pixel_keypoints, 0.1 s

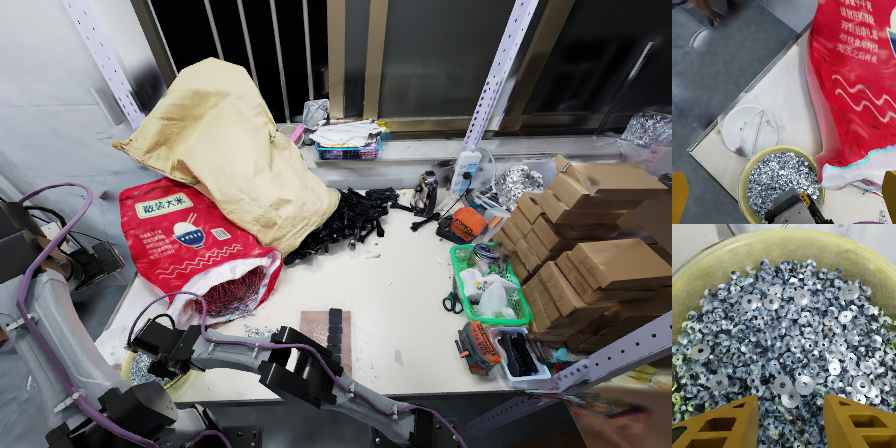R -436 346 733, -62 41 67, 26 -70 67, 29. L -498 104 559, -42 23 88, 72 -50 47, 93. Camera 827, -1 -69 -72

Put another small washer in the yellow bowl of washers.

R344688490325713487339680495 L220572500279555500213606500
